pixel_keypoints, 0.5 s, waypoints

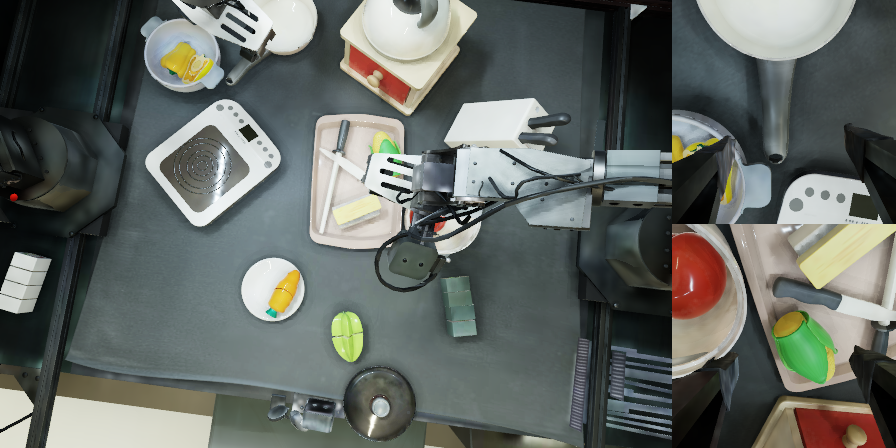R 97 -55 619, -15 -1 99, -95 -27 -15, 59. L -143 -274 637, 11 -9 99, 83 56 -4, 59. Camera 709, 0 -12 -99

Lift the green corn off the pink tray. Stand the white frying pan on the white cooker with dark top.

R591393491593394488543425500 L371164487427239488384197490
